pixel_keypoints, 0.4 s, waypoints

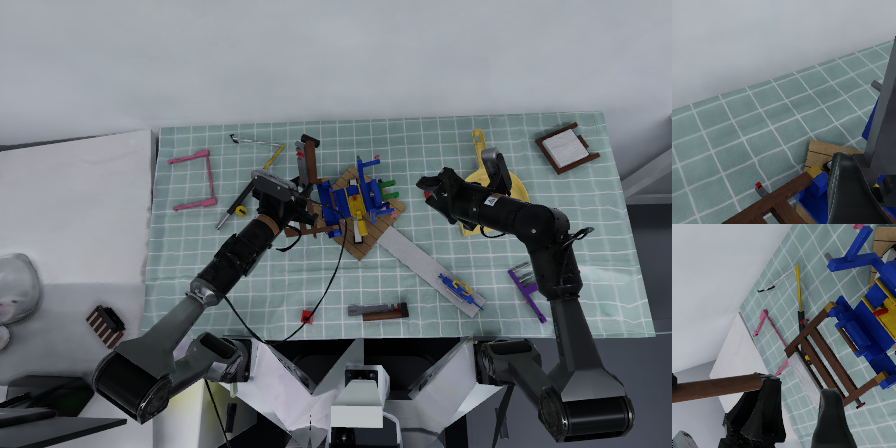R 174 -61 786, -59 -29 76, 49 61 61, 40. L -70 -81 886, 45 -61 65, 88 42 -21, 25. Camera 1062, -6 -30 -95

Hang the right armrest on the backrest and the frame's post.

R656463507598415501598463494 L483450520533410471527402471
